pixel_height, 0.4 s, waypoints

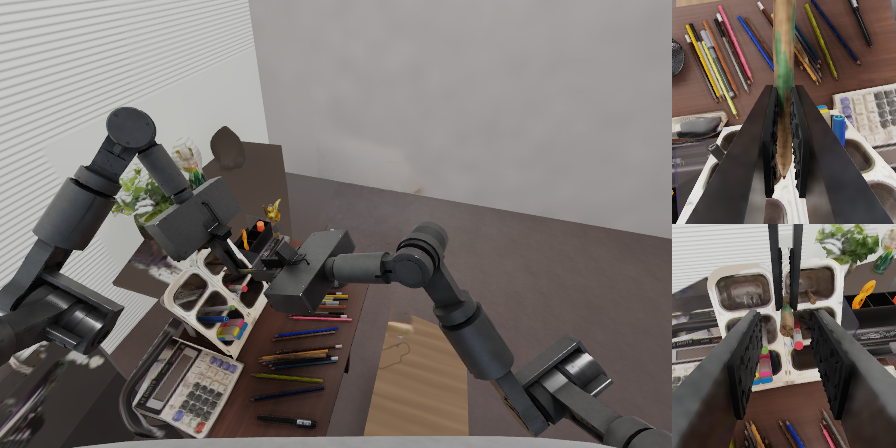R -144 484 423, -80 46 39, 44 0 90, 27. L -214 515 457, 41 89 -19, -44 1 -90, 6. Base. Camera 746, 0 65 76, 100 0 0

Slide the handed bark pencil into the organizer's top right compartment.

R252269248501501500496 L235267231500498501494 B500500500
